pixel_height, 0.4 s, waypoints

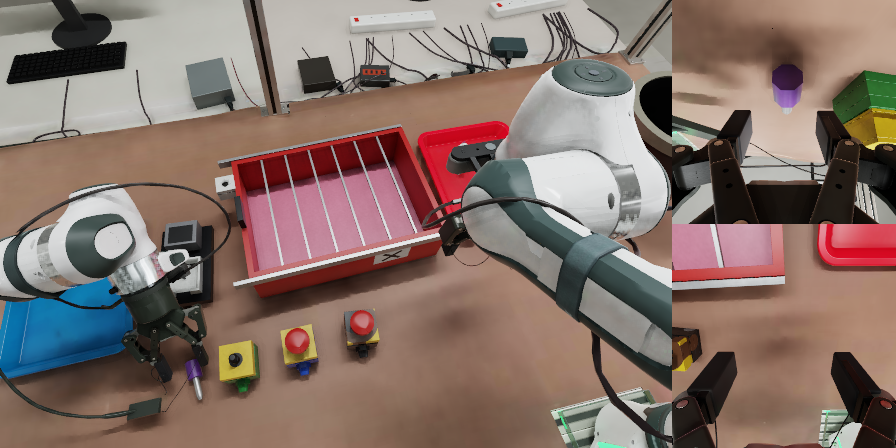R 244 598 284, 0 100 0, 98 0 20, 82. L -292 739 96, 27 71 -65, 92 1 40, 56. Camera 790, -1 88 48, 100 1 0

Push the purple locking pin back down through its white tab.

R472246192500500500501 L187365050500501499499
